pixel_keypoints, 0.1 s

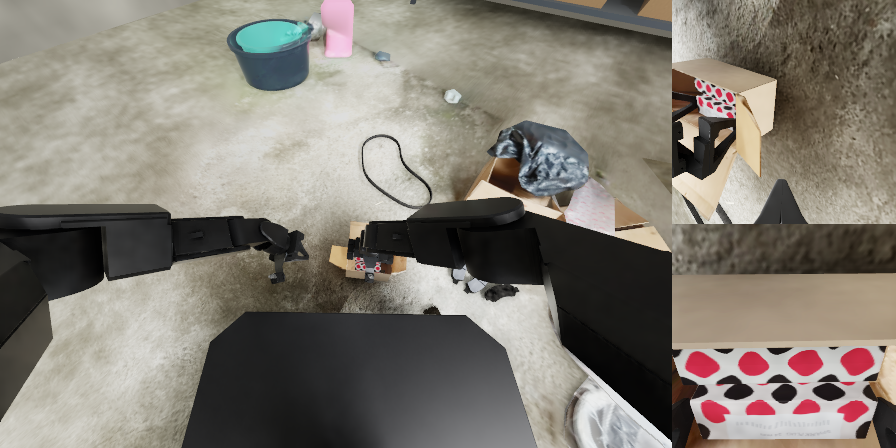R 112 115 772, 3 45 89, -99 -10 9, 98. L -89 96 665, 59 44 67, -80 28 52, 0. Base. Camera 773, -2 -52 -86

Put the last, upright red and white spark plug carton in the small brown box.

R536534486551555486514550490 L439525500468549500472547500 B500500500
